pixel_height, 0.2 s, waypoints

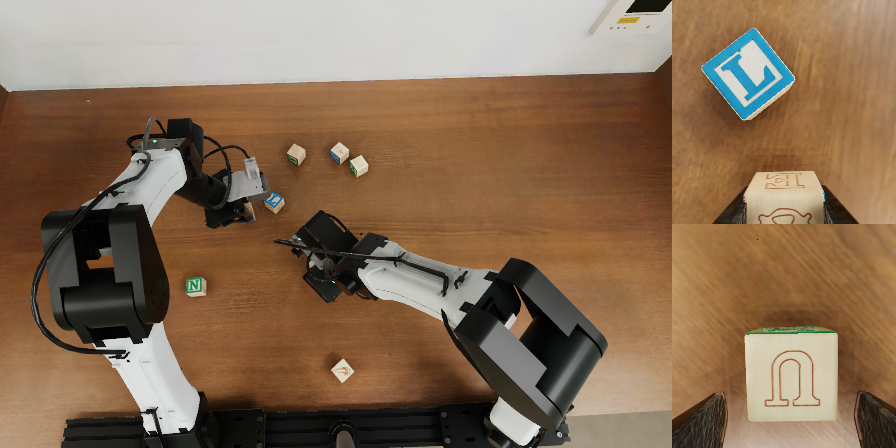R -12 766 208, -24 95 21, 68 0 74, 59. L -180 752 329, 41 91 6, 27 -6 -96, 31. Camera 787, 1 93 37, 100 -1 0

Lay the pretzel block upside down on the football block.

R317251099507501511501 L242200094513488490489
